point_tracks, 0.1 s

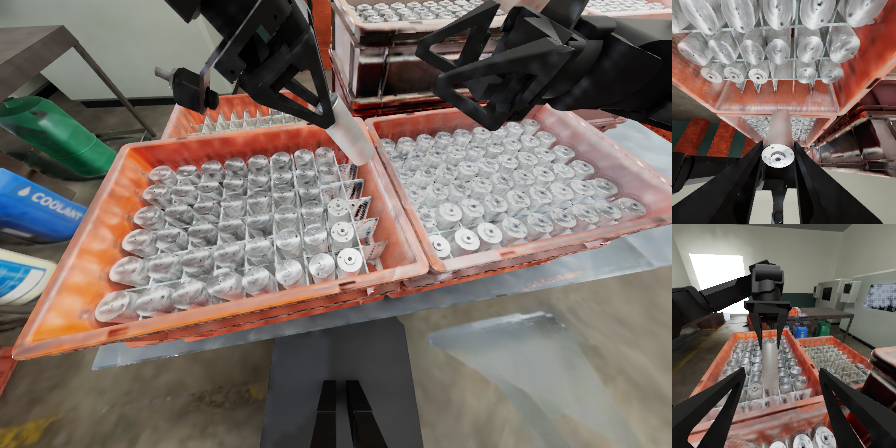R 106 -168 198, -100 -2 1, 2 -87 50, 83. L -15 -129 208, 56 37 74, -11 -85 52, 34. Base. Camera 444, 0 -50 -87
0: (551.3, 65.5, 0.197)
1: (450.6, 89.4, 0.172)
2: (425.8, 44.9, 0.224)
10: (206.6, -47.8, 0.120)
11: (320.9, 95.7, 0.222)
12: (324.5, 121.7, 0.194)
base: (0.000, 0.000, 0.000)

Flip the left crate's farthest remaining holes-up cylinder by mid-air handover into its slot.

0: (551.2, 65.6, 0.197)
1: (450.7, 89.9, 0.172)
2: (425.7, 44.8, 0.224)
10: (188.1, -38.4, 0.124)
11: (319.9, 91.0, 0.213)
12: (321.6, 109.0, 0.194)
